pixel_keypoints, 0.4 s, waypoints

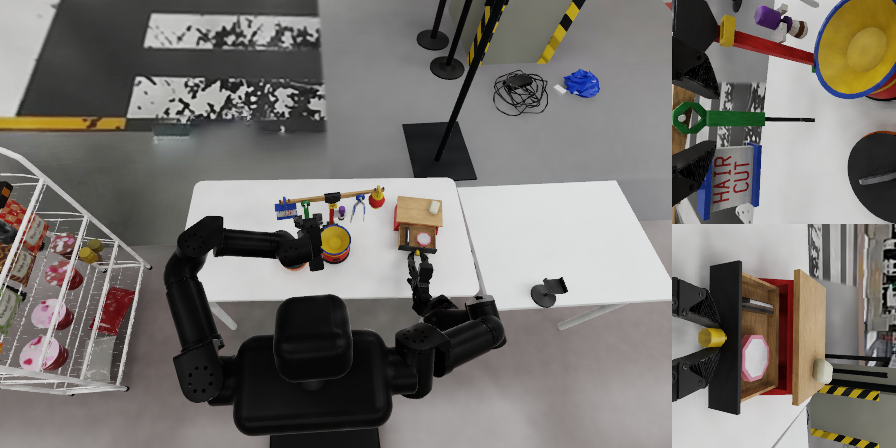R 342 128 1471, 11 -64 76, 99 11 -5, 18. L -106 -29 1299, -14 -29 95, -99 12 -11, 38. Camera 1395, 1 -49 -87

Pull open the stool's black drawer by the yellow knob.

R583581496578548496583548497 L474503500462490500480487501
